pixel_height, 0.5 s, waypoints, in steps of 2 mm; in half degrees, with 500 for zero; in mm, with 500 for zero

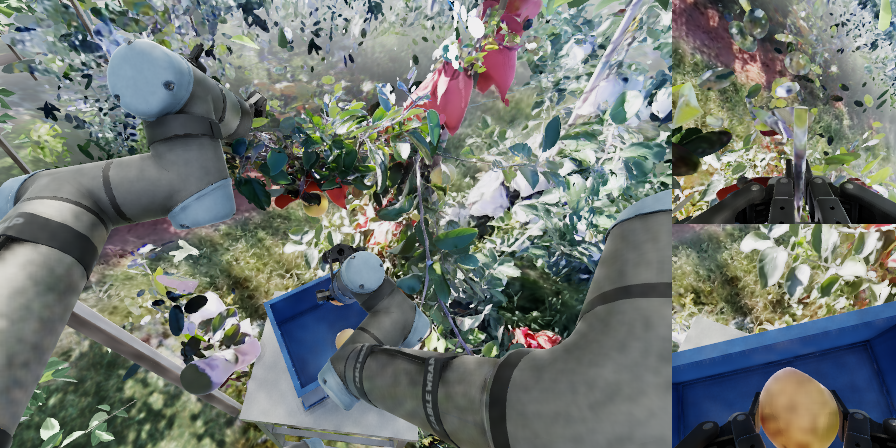R -21 727 401, -17 92 35, 96 8 27, 61. L -178 298 545, 5 62 78, 64 -62 45, 10. Camera 1755, -3 73 68, 100 4 0

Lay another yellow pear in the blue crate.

R356317476477518487460 L256131729501500499490
